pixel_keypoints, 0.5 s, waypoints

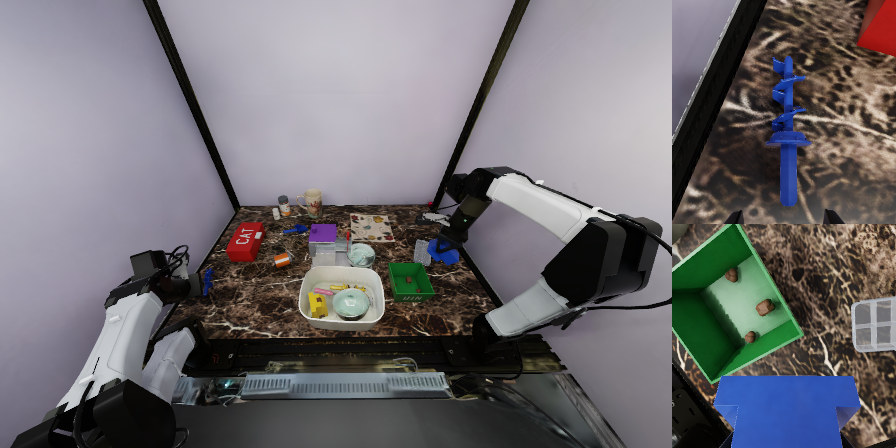R 341 72 613, -20 76 62, 51 -46 73, 42. L -467 209 623, -20 25 95, 94 -22 26, 42. Camera 643, 0 -76 -65

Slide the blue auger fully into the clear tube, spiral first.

R609479502580525501581514494 L338598500369590498352597502
